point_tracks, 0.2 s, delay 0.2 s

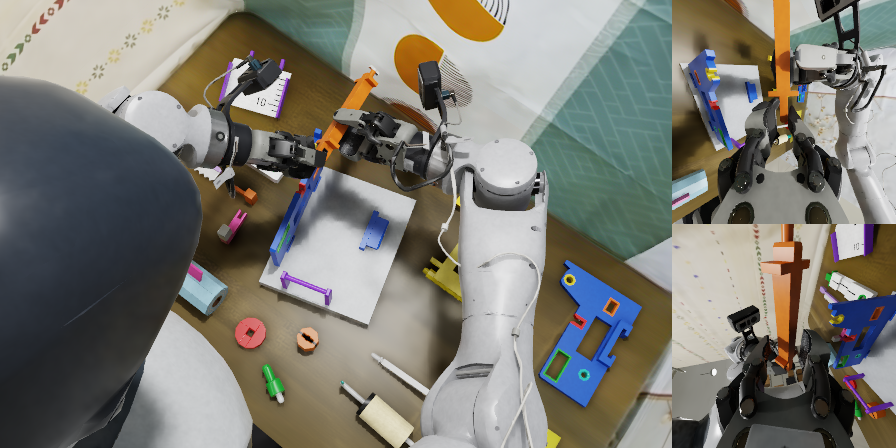R 10 -143 955, -86 -37 35, 17 45 88, 41. L -29 -93 935, 82 10 56, 56 0 -83, 10. Camera 1105, 0 -33 -94
0: (417.9, 152.6, 0.913)
1: (339.4, 112.5, 0.928)
2: (346.0, 137.0, 0.982)
10: (238.4, 144.8, 0.868)
11: (321.1, 157.7, 0.923)
12: (309.7, 159.3, 0.948)

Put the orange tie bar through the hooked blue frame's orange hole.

0: (413.0, 151.1, 0.918)
1: (337.2, 120.4, 0.952)
2: (339.4, 128.4, 0.969)
10: (238.4, 144.6, 0.868)
11: (319.1, 157.9, 0.927)
12: (311.5, 159.0, 0.944)
